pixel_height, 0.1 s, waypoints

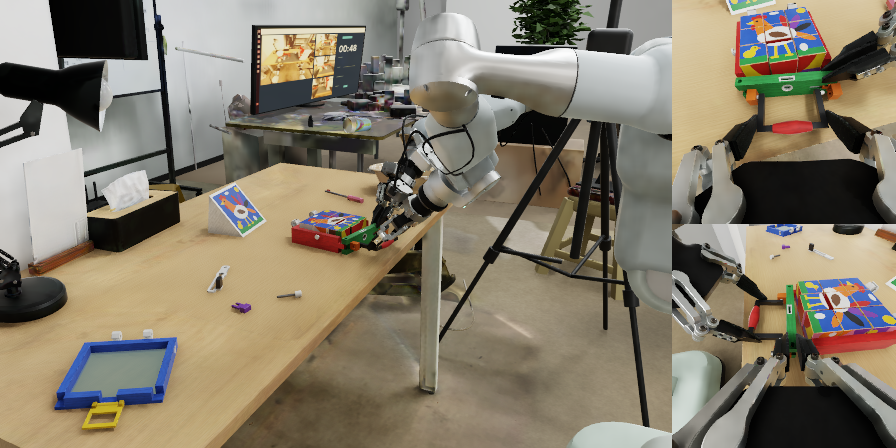R 93 447 1261, -50 57 -65, -79 0 61, 14. L 100 467 1189, -54 73 43, 61 -1 79, 86. Camera 484, 0 33 94, 100 0 0

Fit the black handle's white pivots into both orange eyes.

R376224037500500500486 L380243017500500500490
